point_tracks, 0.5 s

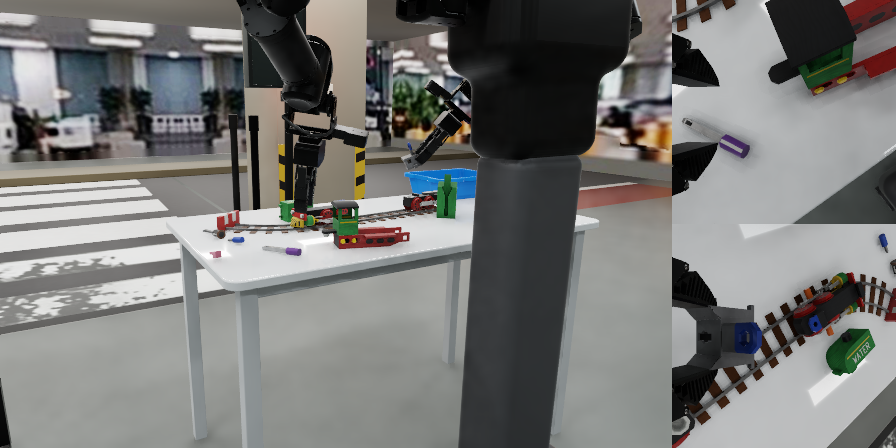R 242 -196 1475, -64 74 20, -1 -27 96, 48. L -70 -44 1161, -9 89 44, -18 42 -89, 46. Camera 344, 0 -97 -23
0: (445.0, 126.7, 1.452)
1: (419.3, 159.8, 1.443)
2: (415.4, 156.7, 1.508)
10: (309.7, 156.5, 1.108)
11: (302.7, 210.9, 1.132)
12: (309.4, 200.1, 1.190)

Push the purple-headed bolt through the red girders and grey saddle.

0: (445.1, 126.7, 1.452)
1: (418.1, 158.7, 1.464)
2: (416.7, 157.7, 1.486)
10: (312.7, 171.4, 1.100)
11: (297.5, 225.0, 1.113)
12: (312.6, 218.4, 1.169)
